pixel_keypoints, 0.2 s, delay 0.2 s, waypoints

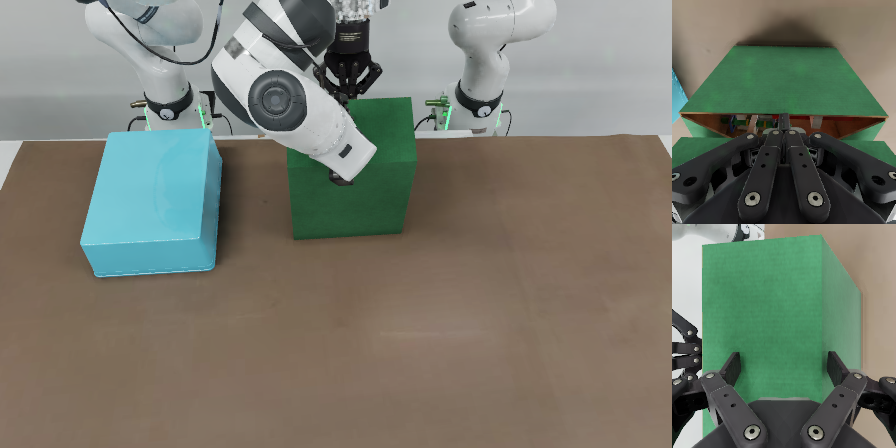R 26 -142 899, 28 -1 96, 6 100 -1, 88. L 21 -220 948, 0 80 60, 99 -7 8, 0. Camera 889, 2 -59 -81

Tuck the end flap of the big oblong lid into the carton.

R497371505515343503517426506 L511221500516322485506321486
